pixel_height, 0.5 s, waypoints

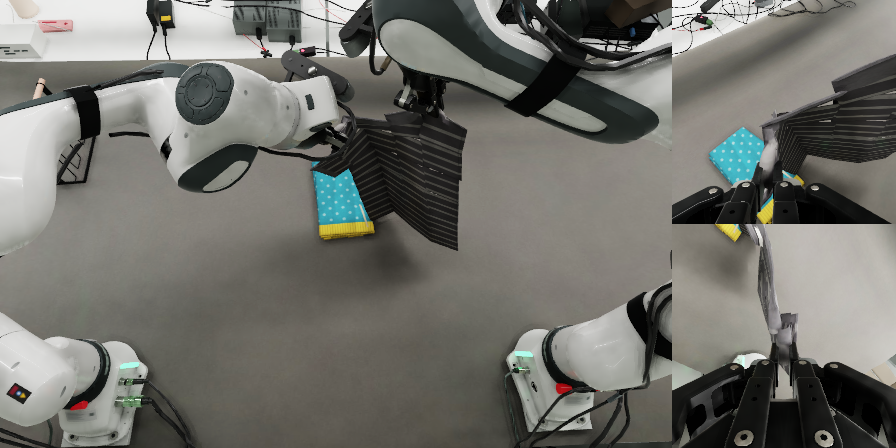R 161 515 422, 35 94 -1, 62 -22 75, 11. L 1 630 448, 41 81 42, 79 -9 -60, 11. Camera 1043, 1 92 39, 100 -1 0

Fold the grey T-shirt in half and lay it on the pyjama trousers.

R424116515510542521489 L321139451465493511489
